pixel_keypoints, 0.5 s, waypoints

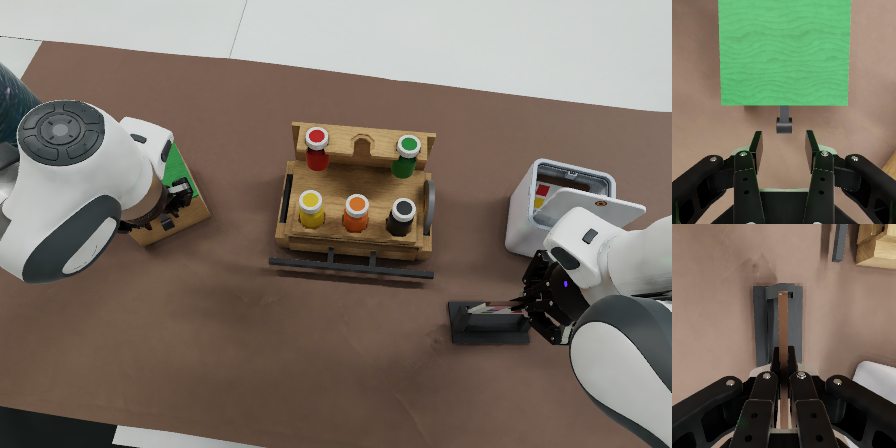R 277 122 647, -20 33 92, 1 -94 34, 7. L -292 -11 717, -14 21 97, 88 -43 22, 44. Camera 777, 1 -42 -91

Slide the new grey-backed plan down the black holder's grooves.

R729550548681613521678595523 L304461500
